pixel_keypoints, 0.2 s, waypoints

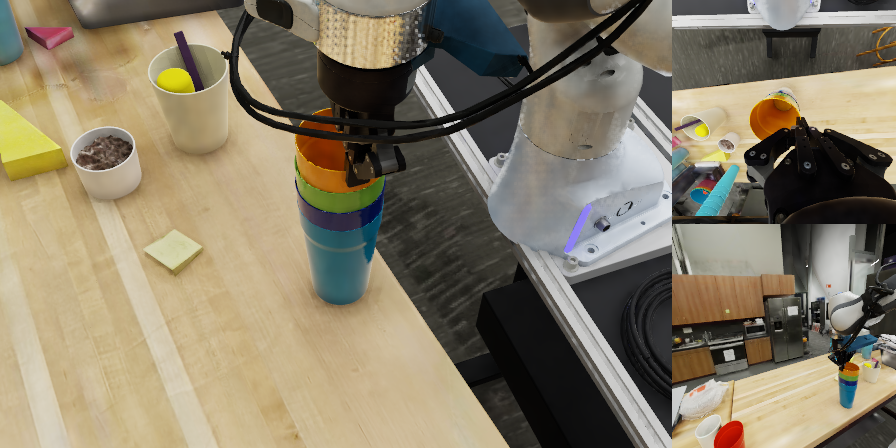R 19 -46 688, -3 57 82, 33 78 -53, 2. Camera 732, 0 -63 -77

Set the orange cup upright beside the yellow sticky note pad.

R531236470521381473529403476
